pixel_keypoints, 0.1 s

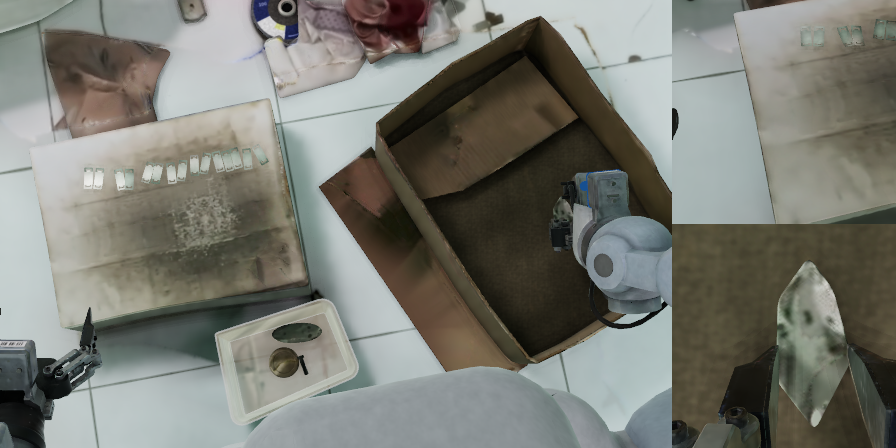R 322 -1 1446, -2 -13 99, 100 -9 1, 30. L -331 96 1181, 0 -72 70, 100 0 0, 101. Camera 1440, 0 -17 -98

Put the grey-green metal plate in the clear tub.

R754517499718502499745498499 L190756500
